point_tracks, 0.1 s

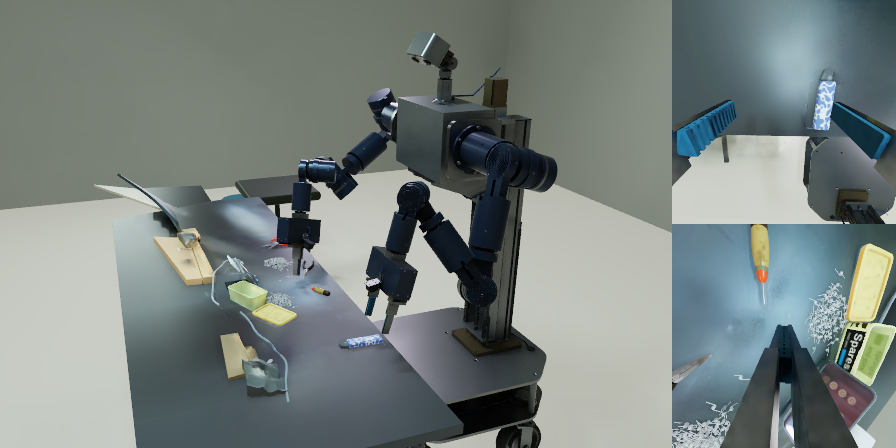R -119 141 1919, -7 100 1, -55 -3 -83, 0. L 100 229 1533, -24 95 22, -36 -30 89, 92. Camera 848, 0 -94 -34
0: (299.2, 231.2, 1.918)
1: (298.5, 271.0, 1.927)
2: (294.5, 271.2, 1.911)
10: (390.3, 273.0, 1.506)
11: (368.2, 309.7, 1.582)
12: (387.5, 329.8, 1.483)

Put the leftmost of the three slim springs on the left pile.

0: (299.2, 227.2, 1.931)
1: (300.0, 267.1, 1.929)
2: (295.9, 266.9, 1.913)
10: (390.3, 273.0, 1.506)
11: (368.1, 309.7, 1.582)
12: (387.4, 329.7, 1.483)
